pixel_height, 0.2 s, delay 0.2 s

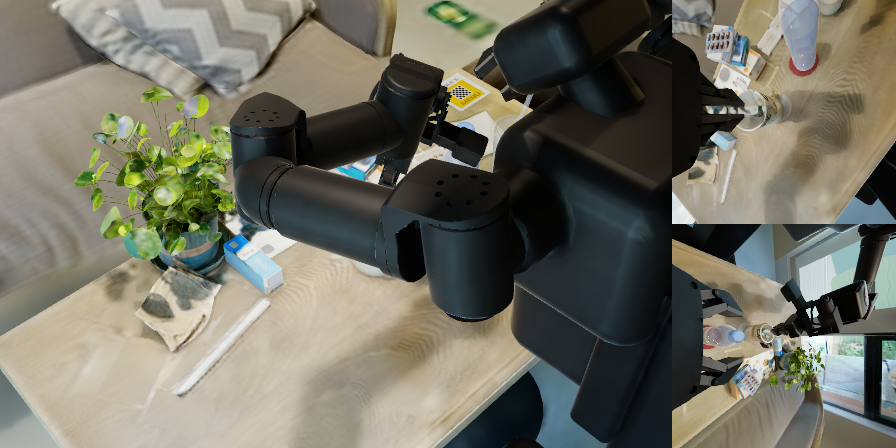R 266 872 1187, -74 50 -45, -51 0 86, 64. L 83 980 1044, -17 98 6, -32 0 -95, 12. Camera 1164, 0 71 70, 100 0 0

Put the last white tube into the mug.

R493083292500500500501 L386198161500500500488
